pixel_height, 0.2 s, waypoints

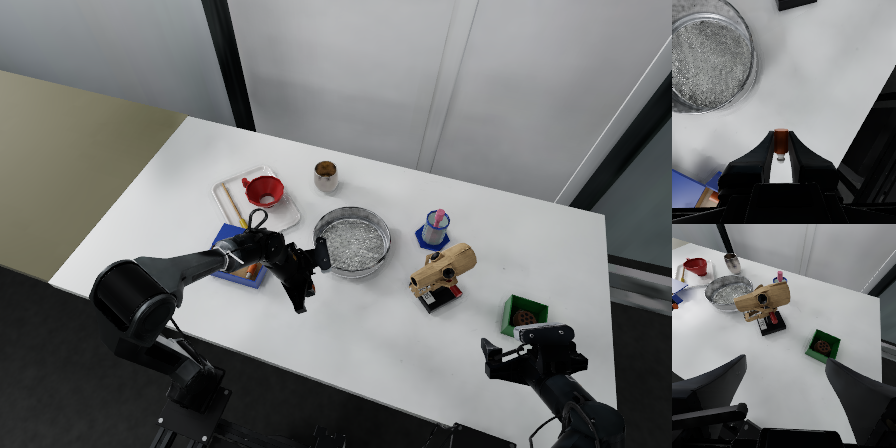R 323 718 242, -6 66 75, 100 -1 8, 99. L -68 831 408, 32 94 5, 18 -1 -98, 17. Camera 928, 0 82 58, 100 1 0

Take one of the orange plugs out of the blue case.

R515343209500500500501 L321295092500517499486
